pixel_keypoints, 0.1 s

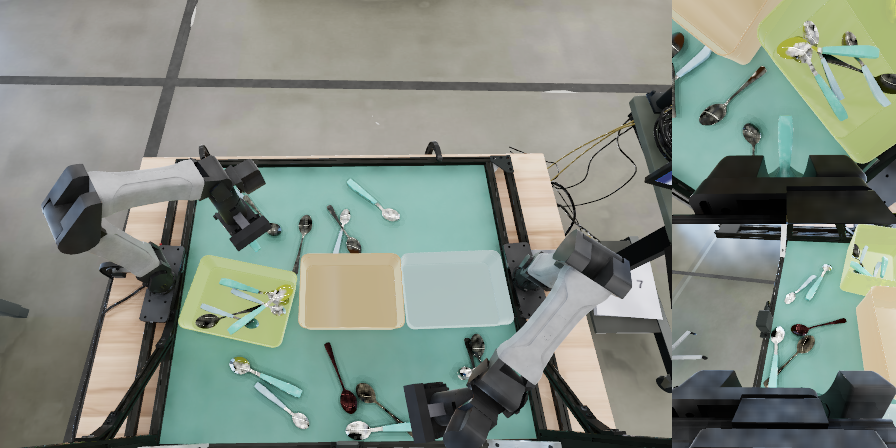R 174 392 832, -62 42 66, -13 -89 44, 46. L -248 2 1030, 15 55 82, -78 58 -24, 11. Camera 1019, -1 -42 -91

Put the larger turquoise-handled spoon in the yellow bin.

R642777510594806511589759506 L387459500402504501408498499
